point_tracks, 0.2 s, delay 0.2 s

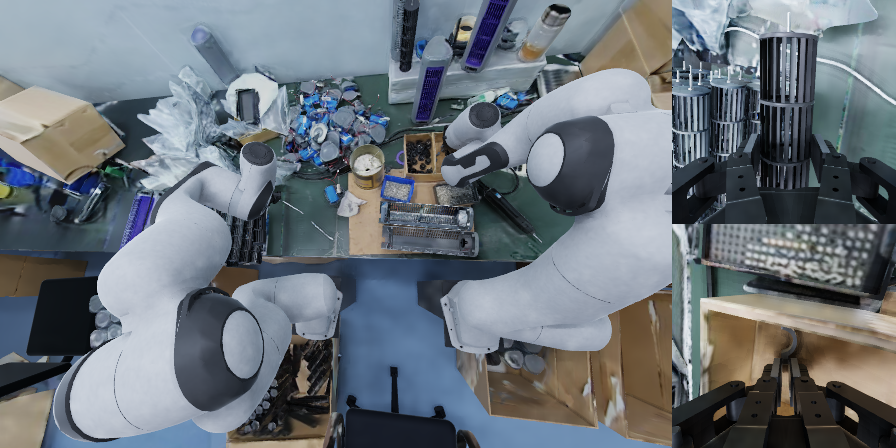R 408 -285 940, 14 -6 99, 16 99 3, 6. L -263 -72 868, -27 27 92, 96 -1 28, 39. Camera 939, -17 -23 -96
0: (455.8, 138.8, 0.822)
1: (444.6, 144.3, 0.940)
2: (445.6, 151.3, 0.941)
10: (259.5, 189.6, 0.757)
11: (268.7, 203.4, 0.877)
12: (250.8, 203.2, 0.860)

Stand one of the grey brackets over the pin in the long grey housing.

0: (455.7, 139.6, 0.823)
1: (444.6, 146.1, 0.941)
2: (445.4, 151.4, 0.942)
10: (275.5, 180.9, 0.731)
11: (278.4, 197.3, 0.845)
12: (272.3, 198.1, 0.839)
